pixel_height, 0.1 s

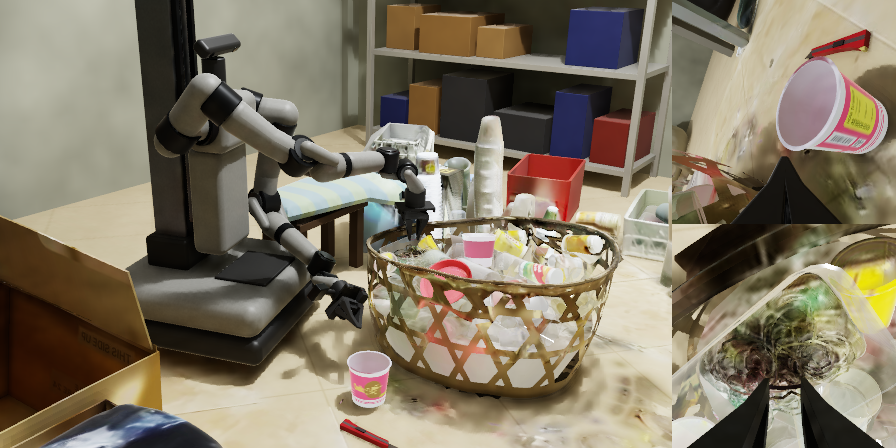R 214 727 1898, 0 100 0, 99 0 13, 20. L 53 847 1605, 34 31 -89, -55 83 8, 0. Camera 996, 0 34 94, 100 0 0

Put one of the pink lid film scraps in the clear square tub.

R414236268500500500498 L358325149500500500500
